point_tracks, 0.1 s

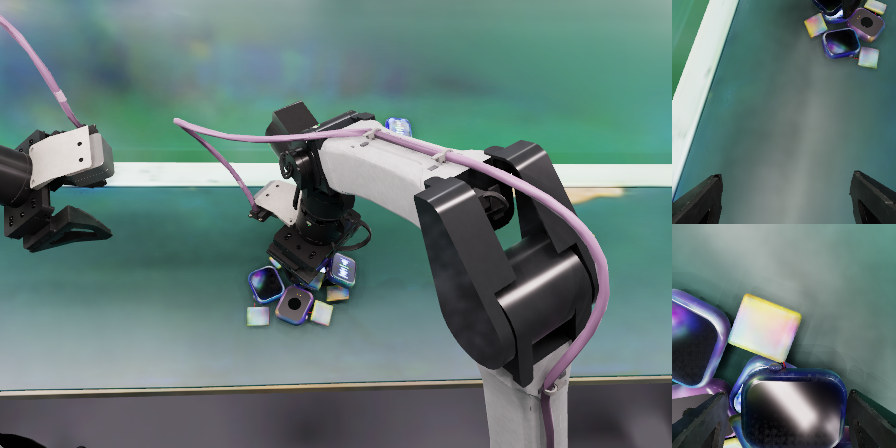R -36 50 764, -17 53 83, 59 -62 52, 62. L -277 -21 645, 53 26 80, 28 84 -46, 67. Camera 715, 6 -50 -86
0: (322.7, 212.4, 0.664)
1: (290.8, 280.4, 0.743)
2: (327.3, 241.2, 0.785)
10: (-10.7, 171.2, 0.549)
11: (99.8, 238.4, 0.625)
12: (93.6, 175.7, 0.665)

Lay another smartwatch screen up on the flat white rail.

0: (322.7, 212.4, 0.664)
1: (291.0, 280.2, 0.743)
2: (327.2, 241.4, 0.785)
10: (-10.6, 171.1, 0.549)
11: (99.7, 238.6, 0.625)
12: (93.6, 175.5, 0.665)
